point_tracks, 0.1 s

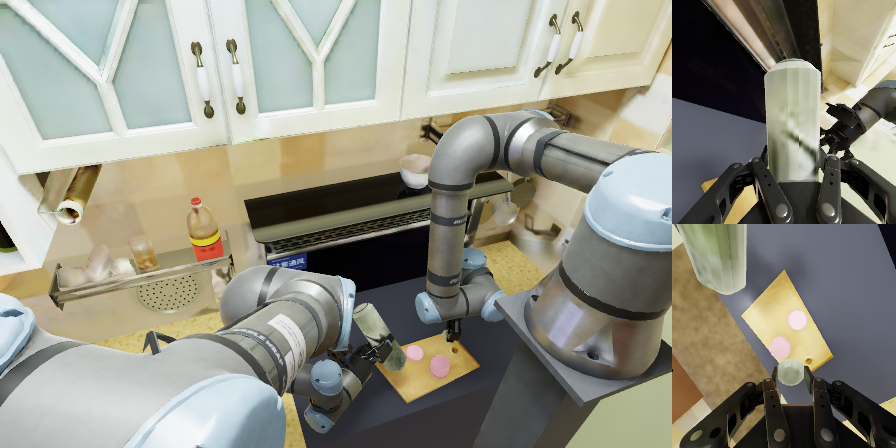R 352 338 1242, -1 80 60, 19 -59 79, 44. L 141 341 1200, 60 -47 64, 56 -32 -76, 71. Camera 1203, 0 -80 -61
0: (457.5, 307.1, 1.170)
1: (450.3, 341.8, 1.217)
2: (449.5, 325.1, 1.268)
10: (360.5, 366.3, 1.123)
11: (393.4, 336.6, 1.165)
12: (373.5, 339.6, 1.235)

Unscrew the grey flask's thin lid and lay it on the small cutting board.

0: (471.0, 323.7, 1.239)
1: (462.8, 350.5, 1.302)
2: (463.9, 344.5, 1.321)
10: (358.4, 364.3, 1.130)
11: (383.2, 332.0, 1.189)
12: (377.8, 339.8, 1.226)
